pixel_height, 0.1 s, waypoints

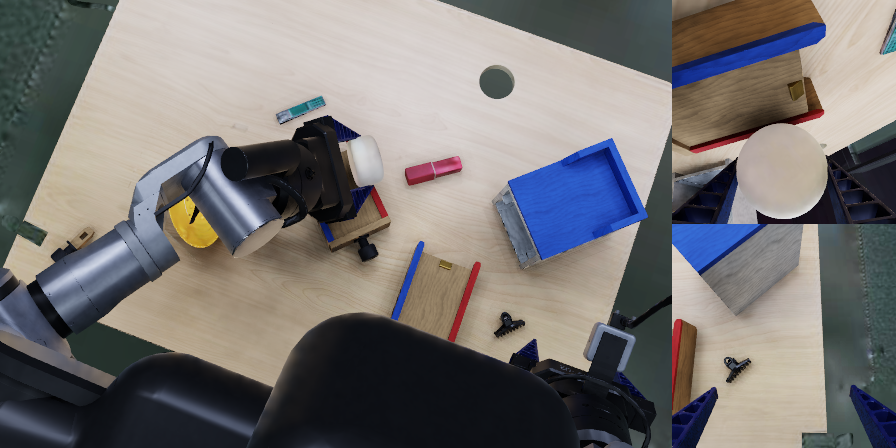R 288 1093 14, 19 82 53, 94 0 -34, 102. L 31 1149 269, 49 82 30, -25 -20 95, 65. Camera 1226, 0 99 16, 100 0 0

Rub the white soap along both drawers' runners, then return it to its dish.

R576359133499500501501 L349146076500500501459
